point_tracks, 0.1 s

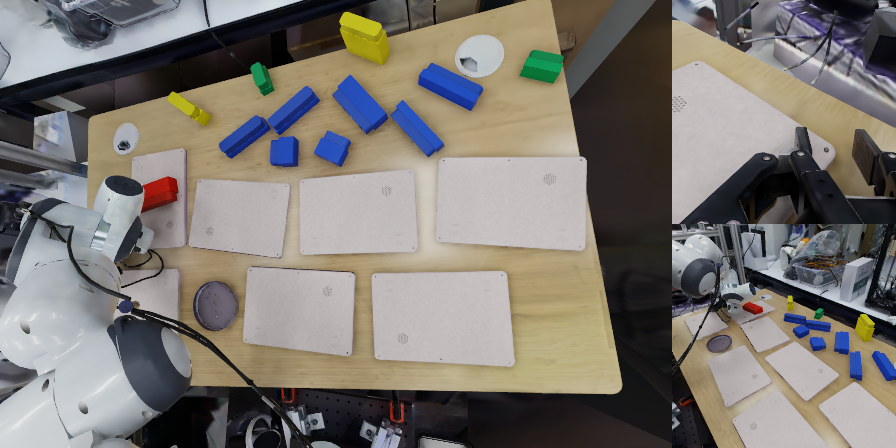R -633 127 878, -56 61 56, -63 -75 19, 37. Camera 700, -28 -10 -95
0: (106.9, 246.0, 0.812)
1: (104.1, 280.1, 0.873)
2: (93.8, 263.5, 0.884)

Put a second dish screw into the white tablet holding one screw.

0: (106.0, 246.3, 0.807)
1: (103.3, 280.8, 0.868)
2: (93.0, 264.1, 0.879)
